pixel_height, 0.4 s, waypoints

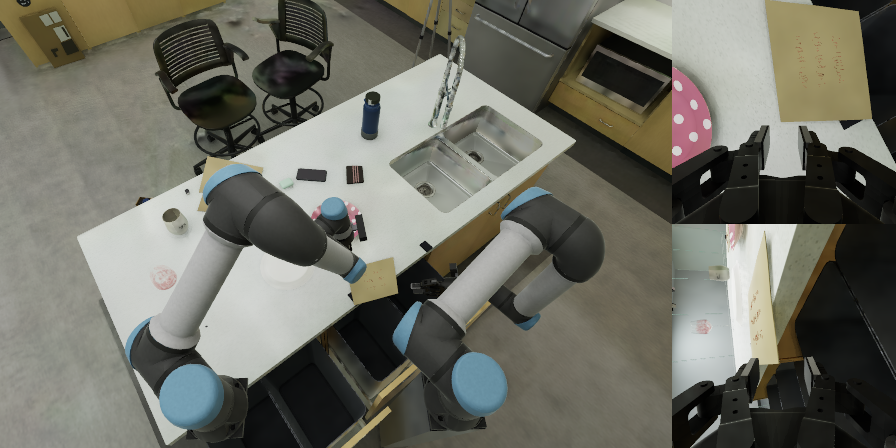R 308 1322 563, -93 34 11, 34 94 -1, 40. L 44 1176 648, 19 98 3, 13 0 -99, 26. Camera 1338, 0 84 55, 100 0 0

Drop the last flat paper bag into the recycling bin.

R393286005498503510501 L349251162500500500499
